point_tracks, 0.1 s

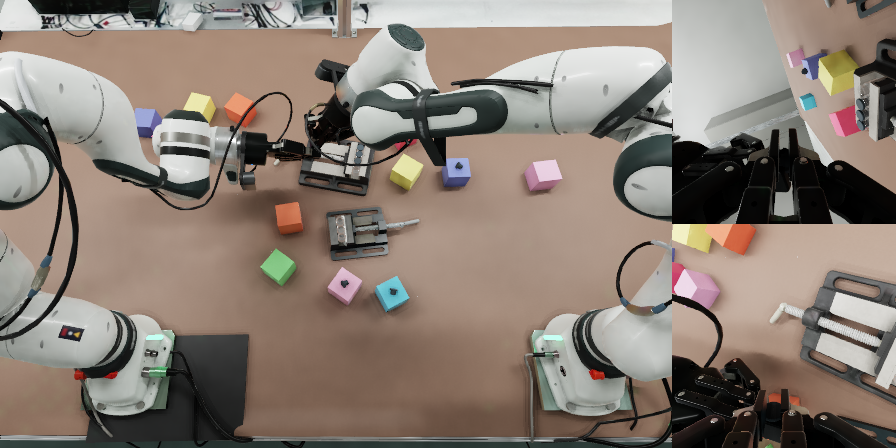R -46 -192 970, -47 34 81, 87 5 48, 15. L -49 -168 974, 99 5 16, -16 4 99, 10. Camera 1035, -1 -36 -93
0: (341.1, 113.9, 0.872)
1: (309.9, 141.4, 0.961)
2: (323.3, 143.5, 0.978)
10: (264.2, 149.5, 0.955)
11: (314.8, 154.6, 0.989)
12: (316.2, 152.0, 0.959)

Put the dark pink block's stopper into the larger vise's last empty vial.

0: (340.9, 113.9, 0.872)
1: (309.7, 141.4, 0.961)
2: (323.4, 143.6, 0.978)
10: (263.2, 150.0, 0.954)
11: (314.0, 155.1, 0.987)
12: (315.3, 152.5, 0.958)
